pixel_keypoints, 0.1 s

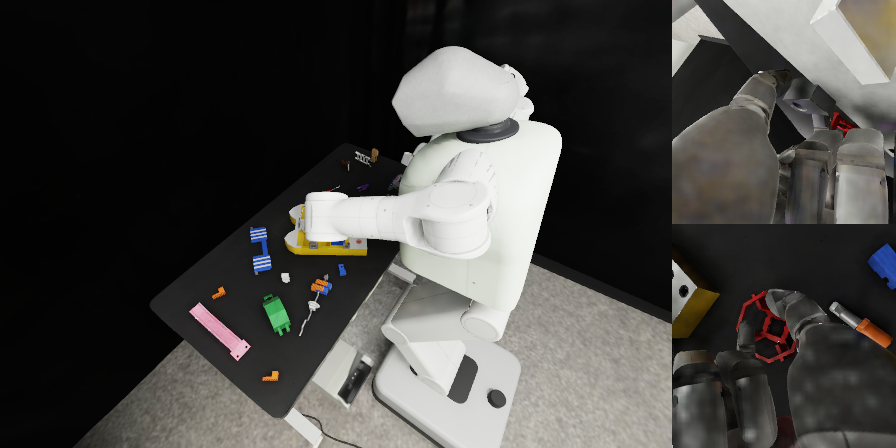R 226 -137 1281, -78 13 61, 23 -85 47, 24, tips -44 -80 196, -43 -112 197, -24 -79 96, -4 -83 91, 16 -88 80. L 138 4 1199, 50 60 63, 4 -74 67, 32, tips -45 74 198, -44 114 197, -25 76 100, -5 79 94, 14 83 85. Camera 935, 0 -67 -74

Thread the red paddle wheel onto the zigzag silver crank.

R581445499554459503555451499t500500500i500500500 L521473500534492503535511497t500501500i500499500
